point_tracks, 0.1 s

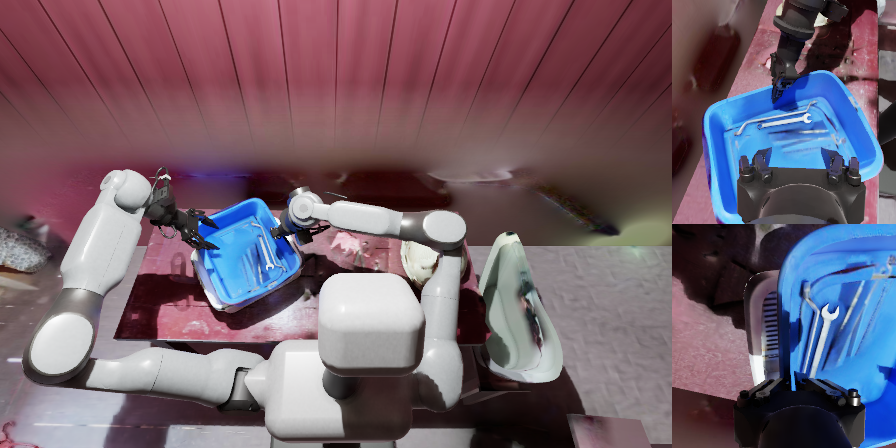R -202 46 1207, -40 27 88, -83 31 -47, 8. L -347 40 1036, 48 38 80, 20 83 -51, 71. Camera 1178, 2 -54 -84
0: (286.2, 228.3, 1.102)
1: (280.1, 236.1, 1.213)
2: (272.7, 238.8, 1.200)
10: (183.1, 222.1, 0.941)
11: (217.3, 251.4, 1.013)
12: (216.4, 224.8, 1.060)

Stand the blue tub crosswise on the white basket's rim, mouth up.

0: (286.2, 228.3, 1.102)
1: (279.1, 236.5, 1.211)
2: (273.7, 238.4, 1.202)
10: (183.1, 222.3, 0.941)
11: (217.2, 251.7, 1.013)
12: (216.3, 224.7, 1.060)
